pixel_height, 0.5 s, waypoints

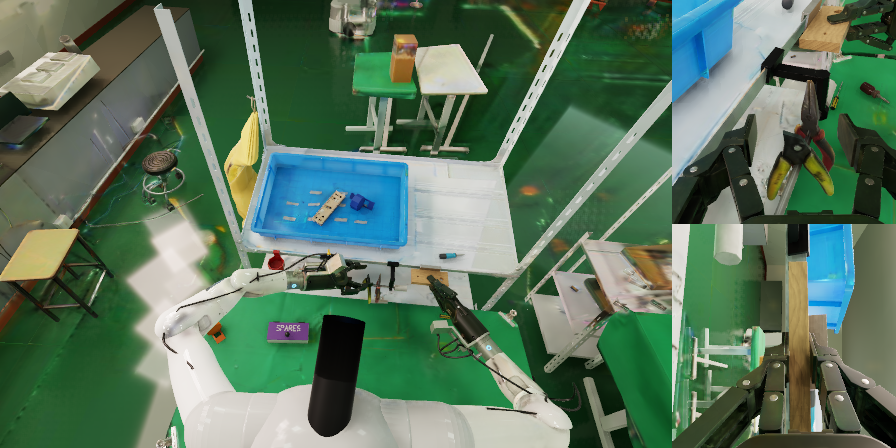R 351 1012 614, -49 0 87, -3 -100 -1, 14. L 135 1005 623, 91 31 27, 26 5 -96, 65. Camera 1281, 2 76 65, 100 -3 0

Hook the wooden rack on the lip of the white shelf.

R429280259500500500486 L368276276500500500501
